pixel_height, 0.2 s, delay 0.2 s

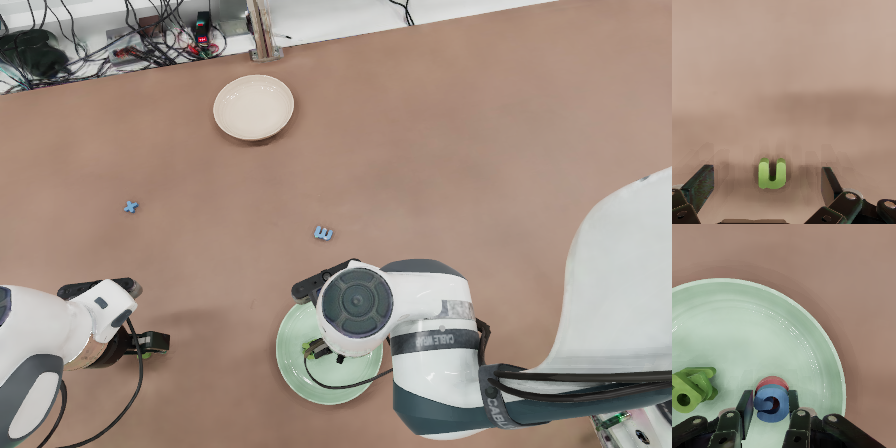R 21 705 64, 0 100 0, 90 0 43, 30. L -375 735 42, -1 100 0, 99 1 13, 84. Camera 747, 0 92 38, 100 0 0

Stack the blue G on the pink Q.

R348338041500500500470 L141352015500500499500
